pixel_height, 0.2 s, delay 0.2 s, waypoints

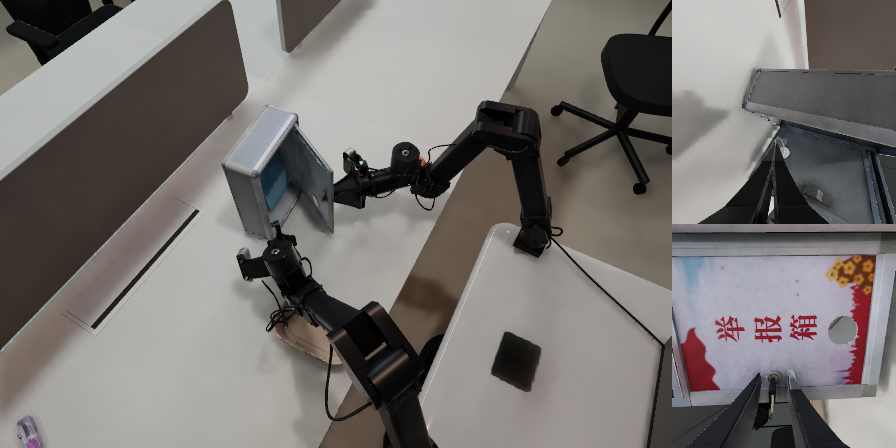R -10 821 597, -96 2 -29, 2 100 -1, 30. L -129 859 505, -27 43 86, -14 -90 41, 0. Camera 956, 0 85 53, 100 0 0

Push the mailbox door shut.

R305203136501544500501 L280236098500500500501
